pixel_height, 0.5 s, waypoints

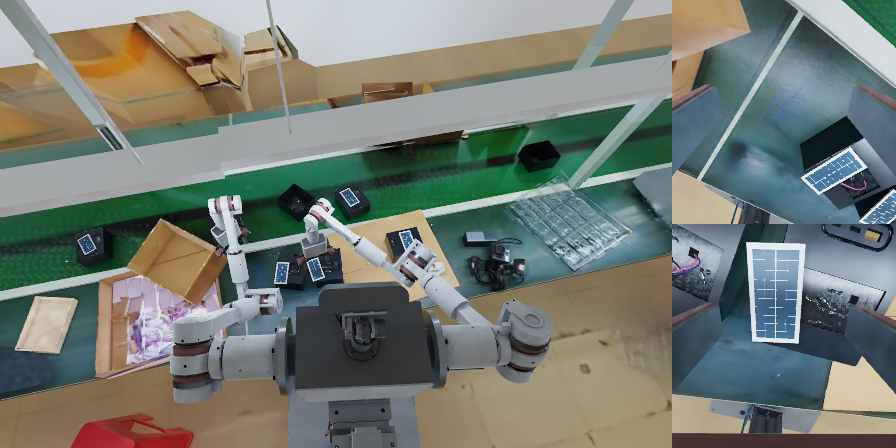R -96 1289 577, 0 100 0, 94 1 34, 78. L -401 1246 615, -2 100 1, 70 1 72, 78. Camera 1423, -1 86 50, 100 2 0

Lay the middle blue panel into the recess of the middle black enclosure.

R315268104500500500501
